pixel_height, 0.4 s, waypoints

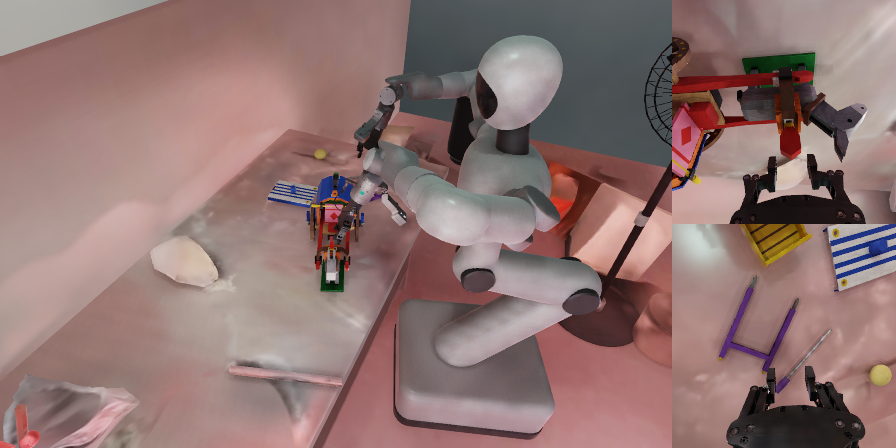R 107 849 1341, -31 95 -2, -82 -26 50, 32. L 5 811 885, -42 91 2, -5 -1 -100, 34. Camera 1016, 0 66 75, 100 0 0

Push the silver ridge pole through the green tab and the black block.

R369160118484549493499 L338231205500500500501
